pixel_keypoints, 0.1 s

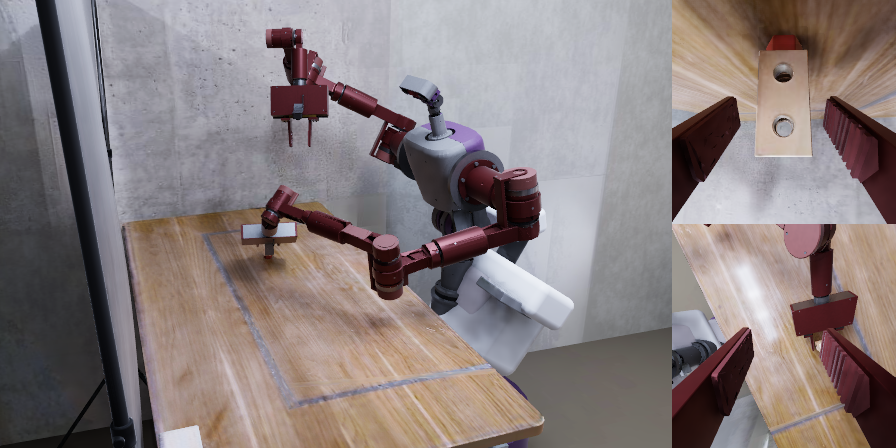R -102 -233 1859, 1 100 3, -100 0 10, 46. L -212 57 2027, -12 25 96, -99 5 -14, 57. Camera 804, 0 -94 -34

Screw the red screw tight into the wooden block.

R464316500474378500454379500 L433507489421522490443521490
